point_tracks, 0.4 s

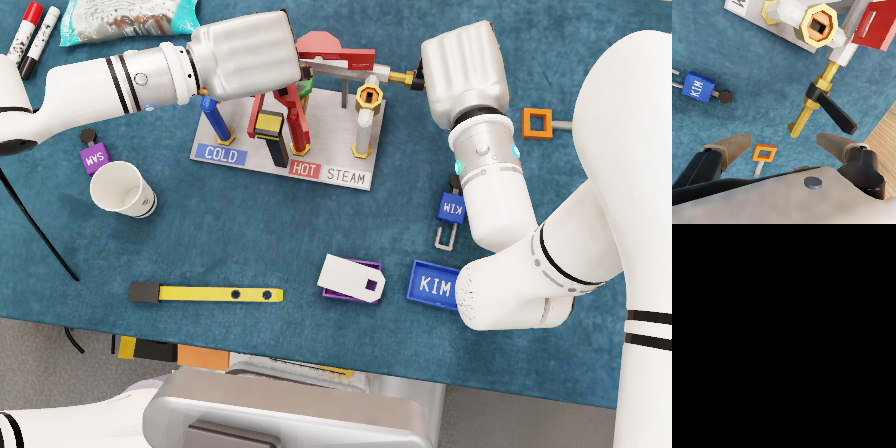R 139 -169 608, 10 -1 99, -25 -97 1, 57, tips -3 60 127, -3 136 134, -9 86 77, -27 85 72, -46 91 69. L -72 -184 621, 16 -8 98, 96 -23 -18, 11, tips -2 78 132, 0 115 139, 10 86 85, 28 87 81, 46 93 78. Camera 755, -1 -22 -97
0: (461.6, 58.6, 0.489)
1: (454.3, 119.3, 0.608)
2: (438.9, 60.6, 0.609)
3: (-0.003, 0.060, 0.127)
4: (-0.003, 0.136, 0.134)
5: (-0.009, 0.086, 0.077)
6: (-0.027, 0.085, 0.072)
7: (-0.046, 0.091, 0.069)
10: (248.3, 56.8, 0.503)
11: (291.3, 77.2, 0.619)
12: (268.7, 84.1, 0.624)
13: (-0.002, 0.078, 0.132)
14: (0.000, 0.115, 0.139)
15: (0.010, 0.086, 0.085)
16: (0.028, 0.087, 0.081)
17: (0.046, 0.093, 0.078)

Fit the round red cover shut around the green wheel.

0: (461.7, 58.9, 0.489)
1: (455.1, 122.0, 0.608)
2: (438.2, 58.0, 0.609)
3: (-0.003, 0.061, 0.127)
10: (241.4, 50.6, 0.504)
11: (286.5, 76.9, 0.619)
12: (271.7, 78.4, 0.623)
13: (-0.002, 0.077, 0.132)
14: (0.000, 0.115, 0.138)
